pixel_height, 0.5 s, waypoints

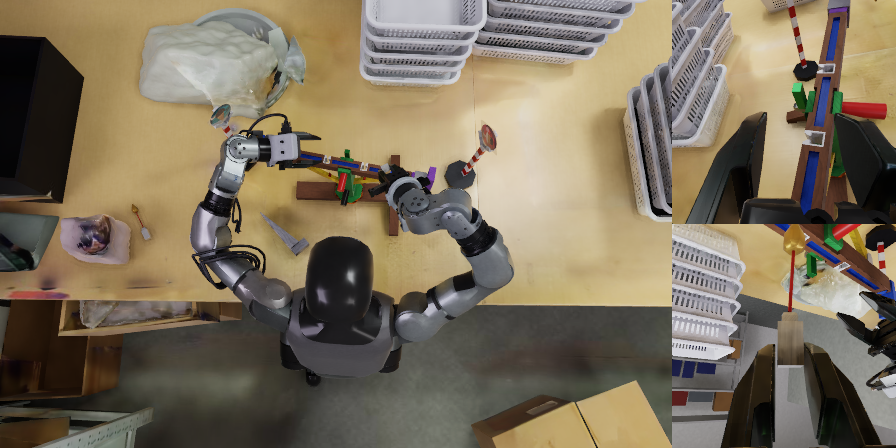R 95 951 314, -25 70 66, -91 6 -41, 15. L -41 1043 388, 91 39 13, 2 27 -96, 41. Camera 1340, 0 98 22, 100 0 0

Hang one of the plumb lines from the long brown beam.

R386134390502526501485 L316151297500500500501
